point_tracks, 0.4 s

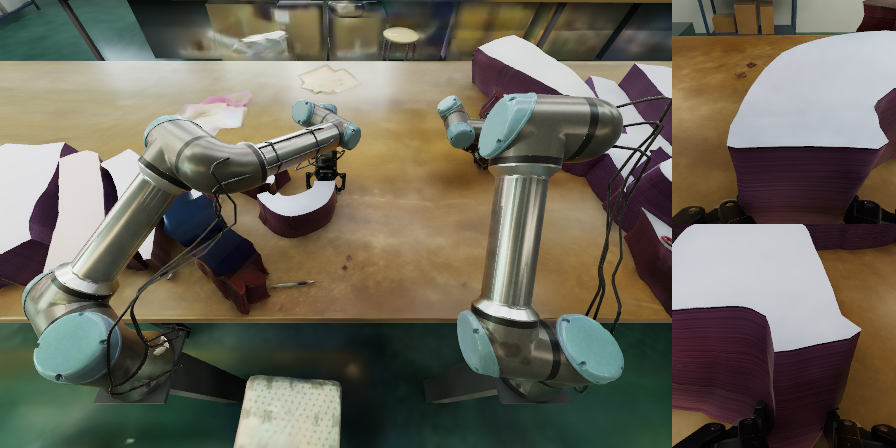R 591 -244 1085, 69 51 51, -17 80 -58, 48. L -37 -82 970, -2 99 11, -100 -2 2, 69. Camera 762, 0 -58 -81
0: (472.0, 142.3, 1.024)
1: (483.9, 156.9, 1.105)
2: (486.4, 168.4, 1.065)
10: (326.1, 166.5, 0.957)
11: (313.0, 200.7, 0.971)
12: (338.2, 201.1, 0.969)

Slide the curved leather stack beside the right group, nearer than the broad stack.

0: (477.6, 138.4, 1.038)
1: (490.0, 157.1, 1.104)
2: (490.7, 161.7, 1.088)
10: (326.1, 166.4, 0.957)
11: (318.7, 200.7, 0.970)
12: (332.5, 201.0, 0.969)
